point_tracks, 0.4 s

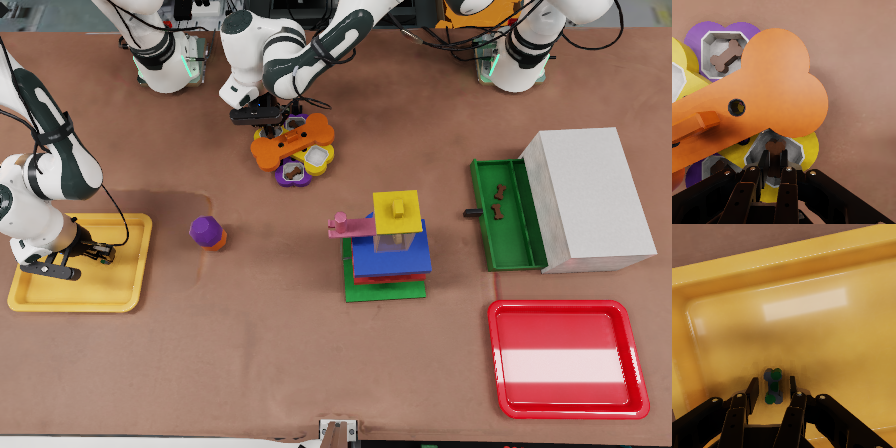R -606 84 1067, 2 36 93, -99 -15 8, 40. L -186 -265 1161, 3 43 90, -100 4 2, 17. Camera 1039, -2 -35 -93
0: (74.6, 241.5, 0.955)
1: (113.7, 258.2, 1.065)
2: (92.1, 254.6, 1.069)
10: (262.1, 100.4, 1.053)
11: (263.7, 130.5, 1.161)
12: (276.9, 129.9, 1.161)

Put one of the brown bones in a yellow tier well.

0: (74.6, 241.5, 0.955)
1: (113.7, 258.2, 1.065)
2: (92.0, 254.5, 1.069)
10: (262.2, 100.6, 1.052)
11: (262.5, 130.7, 1.161)
12: (279.3, 130.0, 1.160)
